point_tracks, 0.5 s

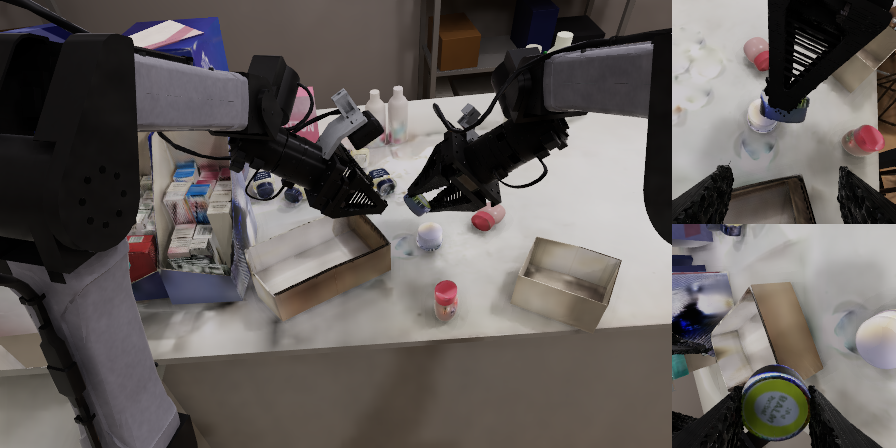R 123 -37 655, -68 44 59, 72 54 43, 38. L 48 -40 635, 83 35 43, 21 52 -83, 61. Camera 549, -9 -72 -69
0: (498.7, 152.6, 0.584)
1: (409.9, 185.8, 0.643)
2: (436.4, 208.9, 0.667)
10: (294.4, 159.0, 0.584)
11: (379.6, 209.6, 0.602)
12: (363.4, 181.7, 0.669)

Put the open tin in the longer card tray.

0: (511.7, 151.9, 0.572)
1: (417.6, 179.1, 0.625)
2: (435.4, 201.5, 0.647)
10: (311.5, 163.2, 0.600)
11: (395.4, 213.5, 0.605)
12: (385.6, 183.1, 0.671)
